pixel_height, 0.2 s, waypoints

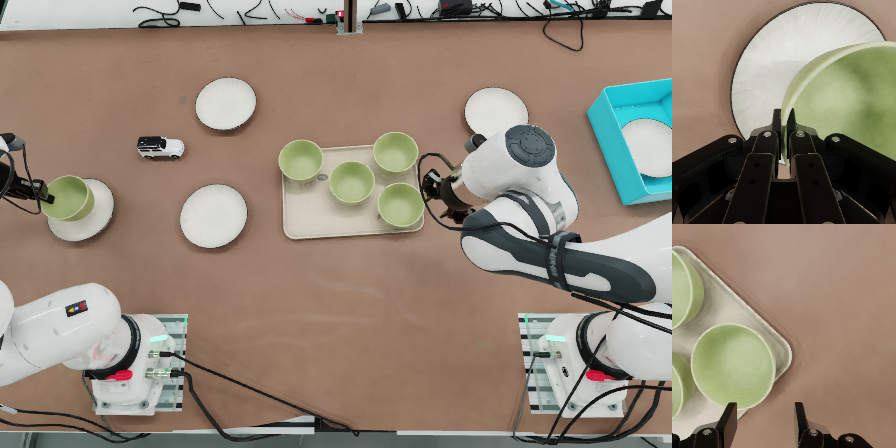R 205 845 326, -14 98 14, 69 20 -70, 46. L -770 947 395, 21 98 -1, 98 -21 -2, 6. Camera 1038, -2 95 32, 100 2 0

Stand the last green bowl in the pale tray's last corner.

R437206193500500500499 L040192147499498502494
